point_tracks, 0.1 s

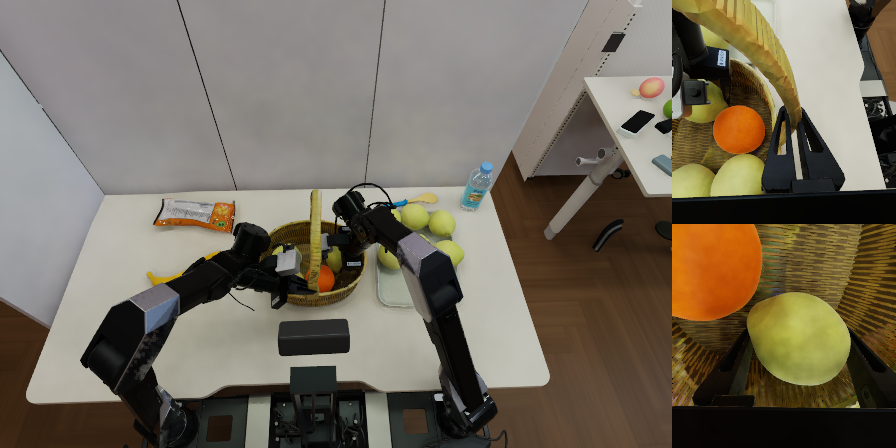R 10 85 1030, -35 38 85, -12 -92 36, 77. L -55 143 859, 86 29 43, 1 82 -57, 8. Camera 941, 1 -57 -82
0: (358.0, 240.3, 0.927)
1: (342.1, 273.9, 1.012)
2: (337.6, 238.8, 1.048)
10: (259.4, 276.7, 0.808)
11: (310.6, 295.0, 0.851)
12: (311.0, 283.3, 0.867)

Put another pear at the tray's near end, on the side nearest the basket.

0: (359.1, 239.4, 0.921)
1: (341.5, 268.5, 1.009)
2: (338.5, 242.5, 1.036)
10: (259.4, 276.7, 0.808)
11: (310.6, 293.4, 0.853)
12: (310.9, 285.1, 0.865)
